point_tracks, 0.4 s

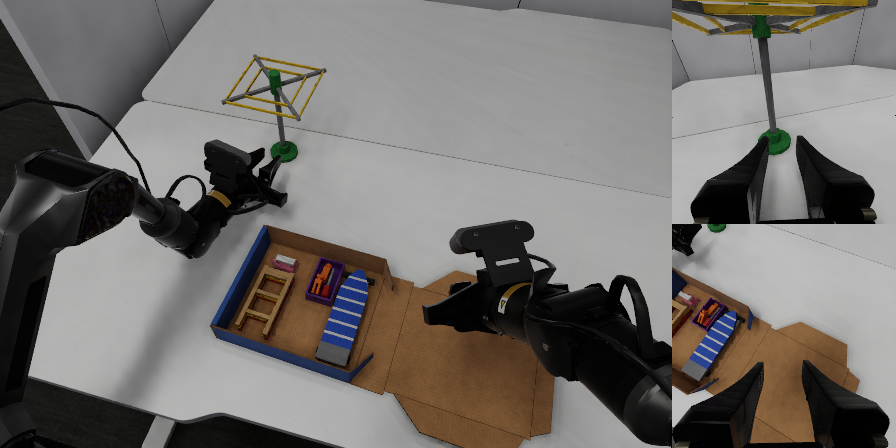R 172 90 603, -10 3 99, 99 -14 10, 41. L -125 -119 876, 48 -62 62, 87 44 -23, 30. Camera 689, 0 -59 -81
0: (517.2, 308.7, 0.484)
1: (449.0, 298.8, 0.600)
2: (494.8, 291.5, 0.606)
10: (227.6, 197.1, 0.801)
11: (279.5, 164.6, 0.870)
12: (256.8, 153.6, 0.882)

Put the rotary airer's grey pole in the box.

0: (517.4, 308.6, 0.483)
1: (448.9, 298.8, 0.600)
2: (495.3, 291.4, 0.606)
10: (227.2, 193.2, 0.817)
11: (277.3, 153.9, 0.872)
12: (254.6, 144.6, 0.886)
